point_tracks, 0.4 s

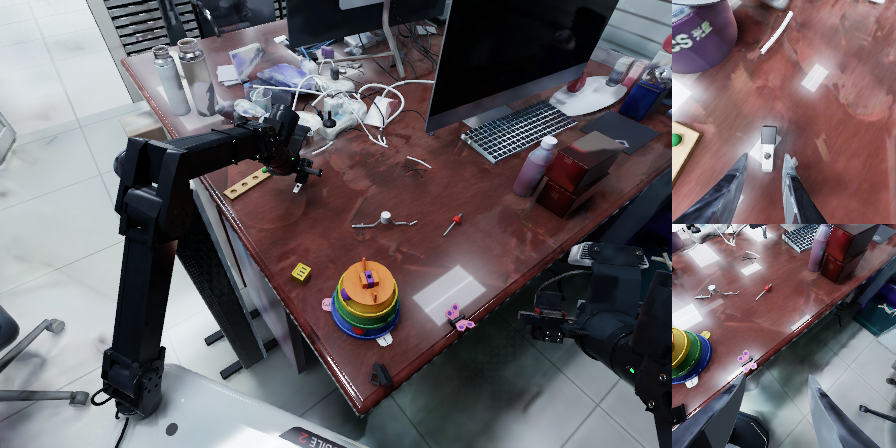R 312 112 494, 9 -15 99, 99 10 -7, 57. L -100 -126 909, 19 14 97, 93 30 -22, 34. Camera 654, 0 -66 -75
0: (623.4, 347.7, 0.376)
1: (533.4, 302.0, 0.497)
2: (591.3, 308.4, 0.491)
10: (280.8, 159.8, 0.792)
11: (306.4, 177.3, 0.903)
12: (287.3, 171.6, 0.915)

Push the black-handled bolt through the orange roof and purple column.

0: (623.5, 347.6, 0.376)
1: (533.4, 302.0, 0.497)
2: (591.4, 308.3, 0.491)
10: (281.8, 161.0, 0.800)
11: (307.4, 177.3, 0.910)
12: (288.6, 171.7, 0.922)
